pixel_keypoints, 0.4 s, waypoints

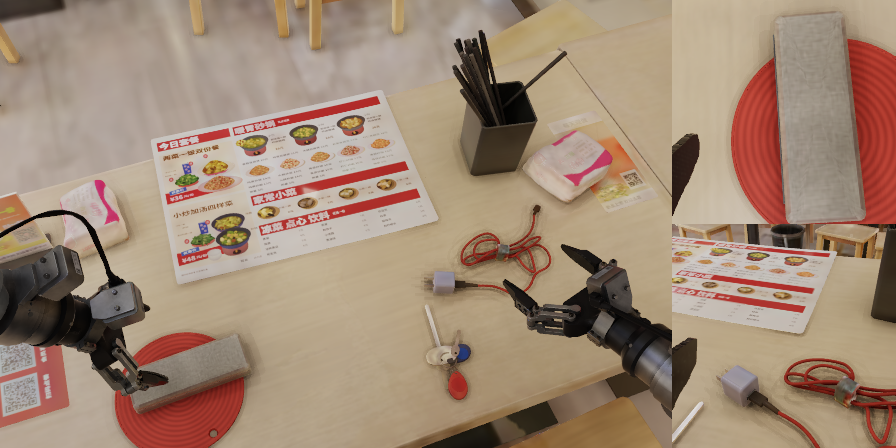R 260 52 936, -52 -50 69, 84 -45 31, 100. L -230 158 917, 44 32 83, 36 79 -50, 100. Camera 959, 0 -55 -84

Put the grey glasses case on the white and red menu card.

L293700581363782574342667570
